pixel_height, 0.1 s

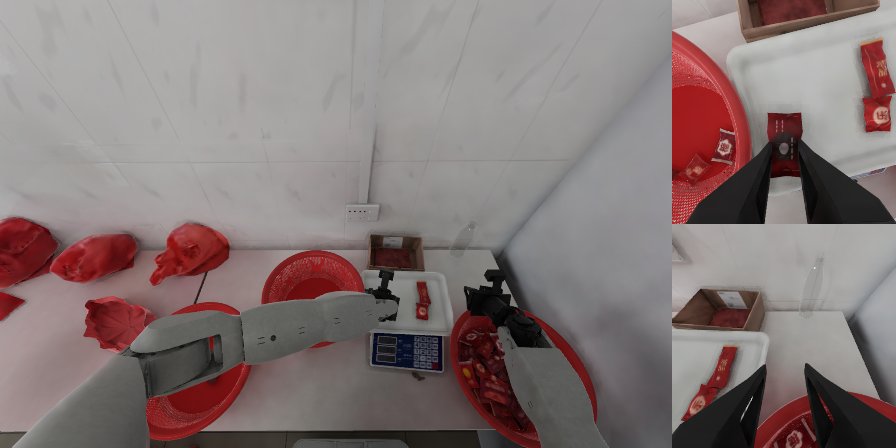R 428 730 368, 0 57 82, 100 0 0, 45. L 136 780 341, 13 91 40, 96 -1 -29, 28. Base. Camera 912, 0 75 66, 100 0 0

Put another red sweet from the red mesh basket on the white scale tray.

R474290182500500500501 L382303131500496500494 B500500500
